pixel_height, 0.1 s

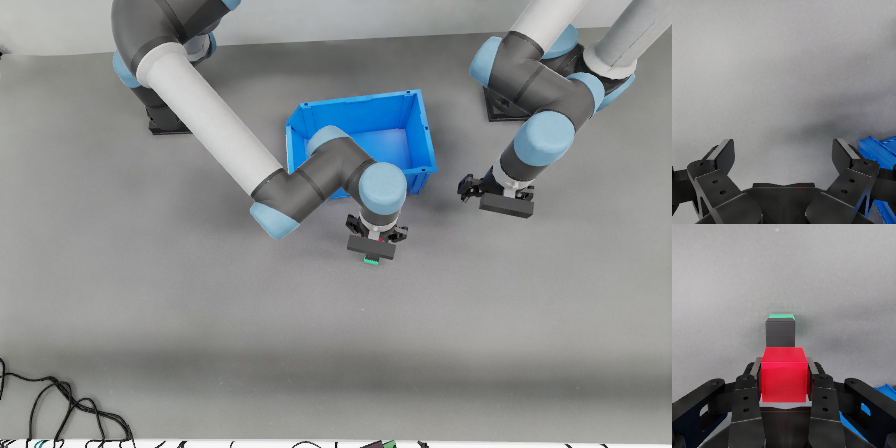R 46 814 234, 0 100 0, -97 0 25, 34. L 304 797 309, 0 100 0, -97 0 24, 85. Camera 961, -5 95 31, 100 6 0

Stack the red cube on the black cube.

R375243131500499500466 L485202164500500500499
